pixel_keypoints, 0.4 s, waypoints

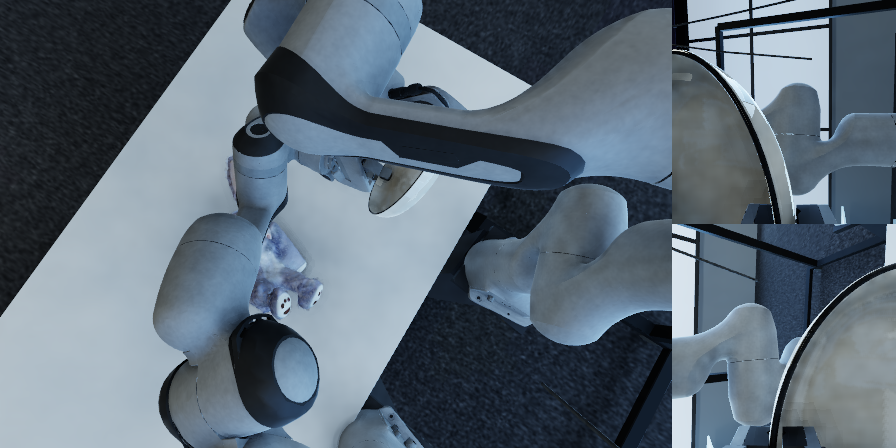R 131 -90 530, 73 48 48, -47 -14 87, 5. L 88 -85 697, 85 43 -30, 20 25 95, 7. Camera 918, 1 -14 -99

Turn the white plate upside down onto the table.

R535316500602401504591401496 L492390499550436515548419483
